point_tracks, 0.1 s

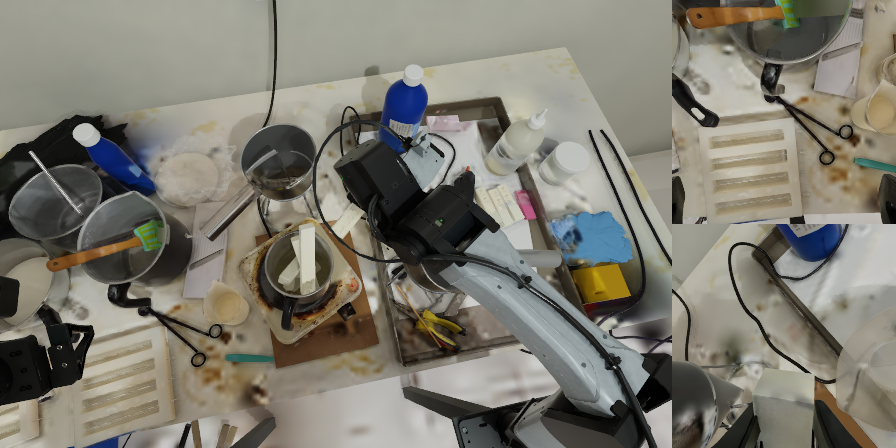R 71 -65 601, -3 -36 93, 80 55 23, 26. L -368 148 458, -9 -11 99, 98 -18 7, 98. Camera 794, 1 -36 -93
0: (391.1, 207.5, 0.489)
1: (368.2, 176.5, 0.596)
2: (389.6, 192.5, 0.606)
10: (-47.5, 396.8, 0.339)
11: (91.9, 332.6, 0.462)
12: (-5.0, 351.1, 0.454)

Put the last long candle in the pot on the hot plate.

0: (386.0, 226.7, 0.454)
1: (370.7, 186.1, 0.557)
2: (381.2, 192.6, 0.562)
10: (-47.3, 396.8, 0.339)
11: (92.1, 332.5, 0.462)
12: (-5.2, 351.2, 0.454)
